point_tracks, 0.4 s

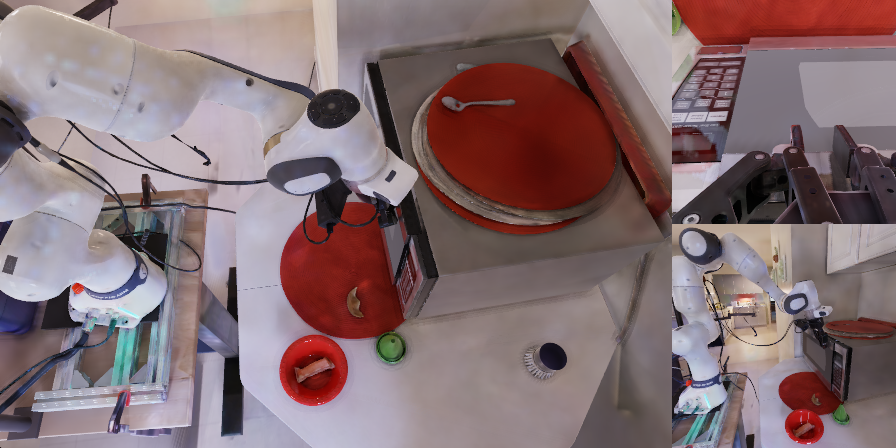R 110 -23 869, 33 39 86, -12 -89 45, 28. Camera 1028, -1 -46 -89
0: (375.6, 184.7, 0.766)
1: (392.7, 223.0, 0.858)
2: (388.4, 202.1, 0.880)

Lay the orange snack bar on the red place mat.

0: (342.3, 217.3, 0.766)
1: (361.5, 255.6, 0.857)
2: (354.9, 227.4, 0.886)
